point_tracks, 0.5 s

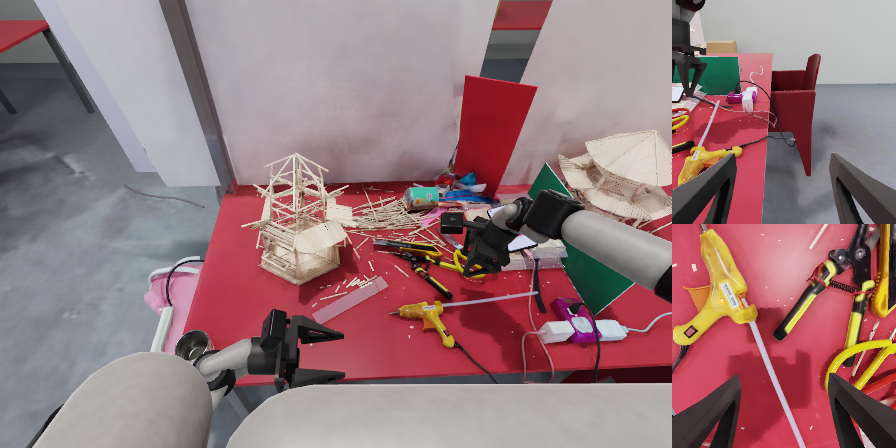R 287 84 723, -25 62 74, 23 -70 67, 54. L 2 207 526, 100 0 1, 1 72 -70, 59. Base. Camera 720, 0 -70 -72
0: (502.0, 229.0, 0.634)
1: (468.4, 276.5, 0.698)
2: (467.3, 249.8, 0.748)
10: (261.2, 355.4, 0.524)
11: (337.5, 381.0, 0.498)
12: (336.9, 331.4, 0.553)
base: (0.000, 0.000, 0.000)

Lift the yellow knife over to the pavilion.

0: (502.1, 229.2, 0.634)
1: (468.4, 276.7, 0.698)
2: (467.3, 249.8, 0.748)
10: (261.3, 355.6, 0.524)
11: (337.6, 381.4, 0.498)
12: (336.9, 331.2, 0.554)
base: (0.025, 0.005, 0.000)
